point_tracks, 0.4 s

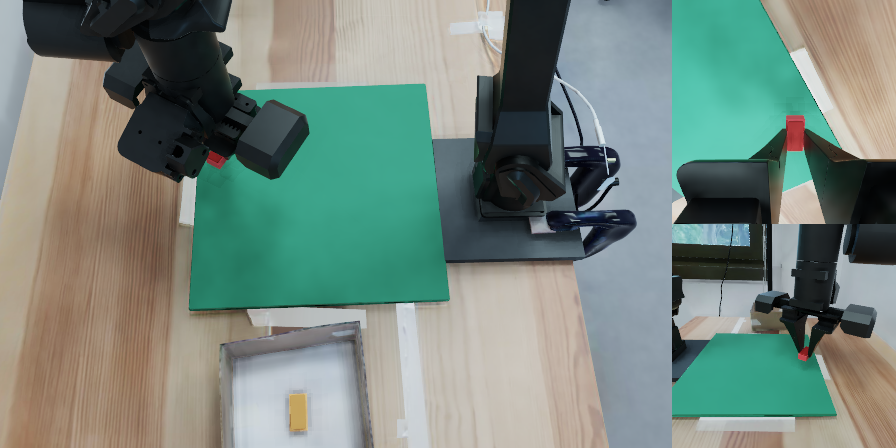R -114 -78 614, 3 40 92, -87 -45 22, 12. Camera 574, -1 -40 -92
0: (192.0, 70.8, 0.504)
1: (234.8, 152.7, 0.611)
2: (208.7, 139.5, 0.618)

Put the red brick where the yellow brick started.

0: (181.1, 98.4, 0.527)
1: (219.5, 170.6, 0.635)
2: (203.7, 162.3, 0.639)
